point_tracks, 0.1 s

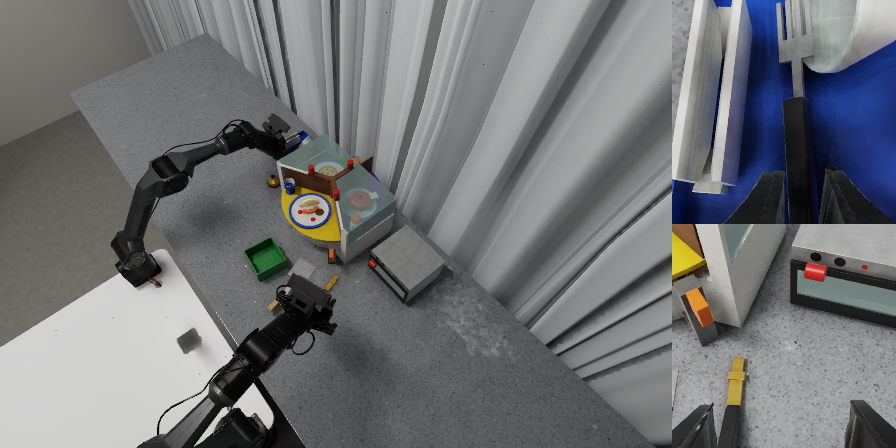R -33 169 910, 43 -25 86, 84 46 -29, 49. L -179 -248 1377, 43 10 90, 68 62 -39, 17. Camera 1065, 0 -54 -84
0: (293.9, 322.5, 0.806)
1: (309.2, 290.4, 0.920)
2: (334.1, 305.9, 0.900)
10: (263.7, 142.3, 1.269)
11: (287.6, 155.2, 1.369)
12: (280.7, 149.2, 1.384)

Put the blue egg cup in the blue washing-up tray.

0: (293.9, 322.6, 0.806)
1: (309.1, 290.3, 0.920)
2: (334.4, 306.1, 0.900)
10: (264.4, 141.5, 1.267)
11: (289.5, 154.5, 1.365)
12: (281.3, 147.3, 1.383)
